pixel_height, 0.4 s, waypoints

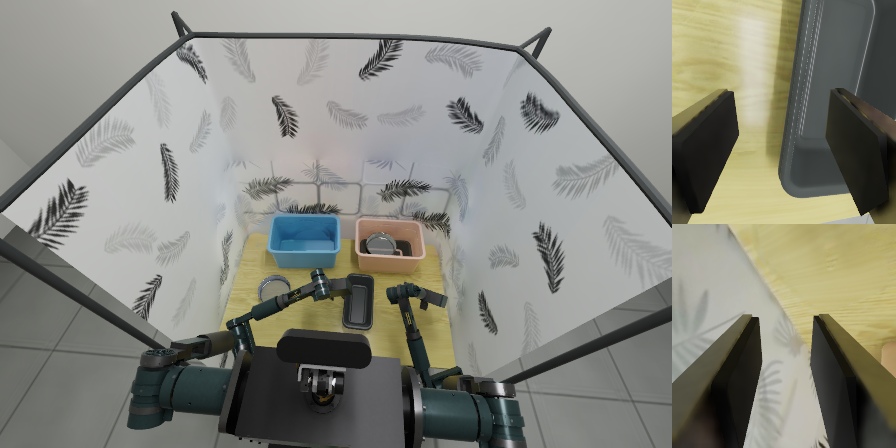R 405 1132 516, 50 82 28, -80 31 51, 22. L 22 1155 528, 26 95 16, 96 -27 3, 42. Camera 1281, 1 78 62, 100 -1 0

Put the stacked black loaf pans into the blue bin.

R431297149500500500501 L342297125505514497499
